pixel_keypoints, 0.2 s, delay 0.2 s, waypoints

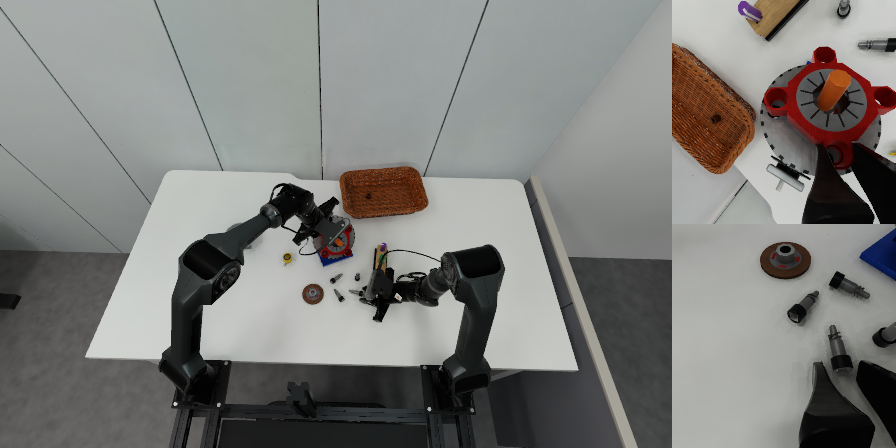R 89 214 1040, -69 19 70, 30 -80 51, 31. L -36 15 1006, 25 31 92, -68 73 -6, 24. Camera 1014, 2 -52 -85

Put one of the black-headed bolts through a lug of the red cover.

R561601503527616503531593502 L475485506485508507490501506
